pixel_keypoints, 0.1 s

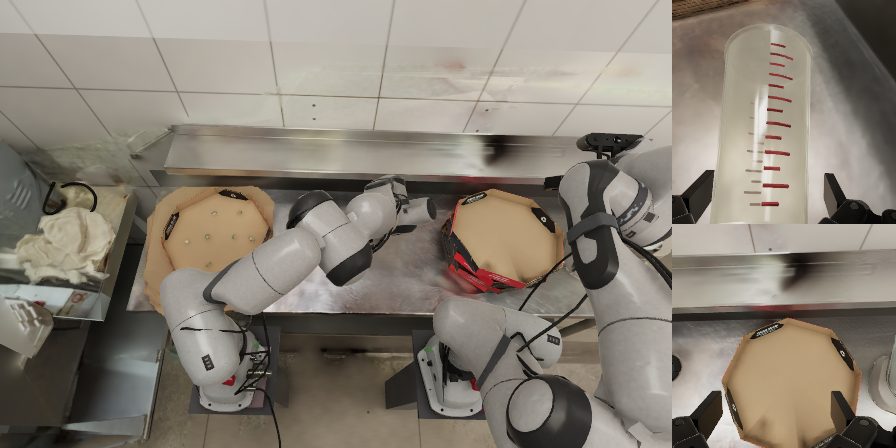R 557 -90 929, 0 -1 100, 100 5 0, 88. L 70 17 1424, -64 18 75, 28 -85 44, 88. Camera 1284, 2 -47 -88

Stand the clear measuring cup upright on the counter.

R760438500703444500750447500 L535491487520487497513526492
